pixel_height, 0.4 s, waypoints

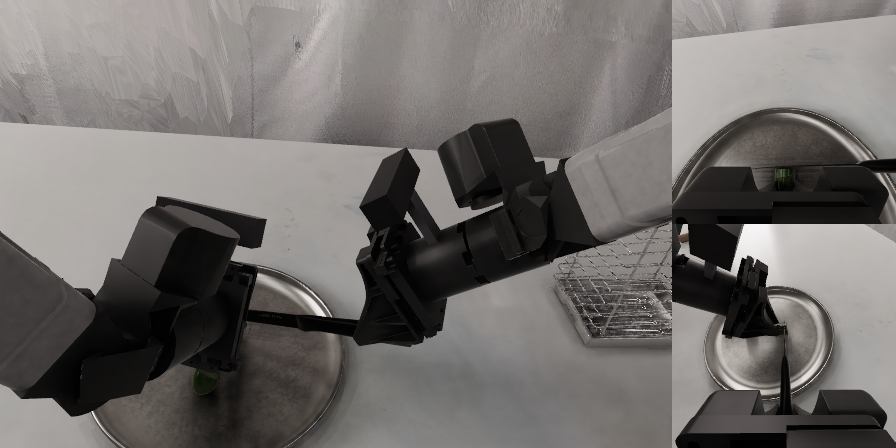R 65 404 339, -74 66 16, 28 8 96, 14. L -82 447 355, 20 59 78, 97 0 -25, 20. Camera 464, 5 62 78, 100 -8 0

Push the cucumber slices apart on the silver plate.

R370339056497501498486 L225339017500500500497
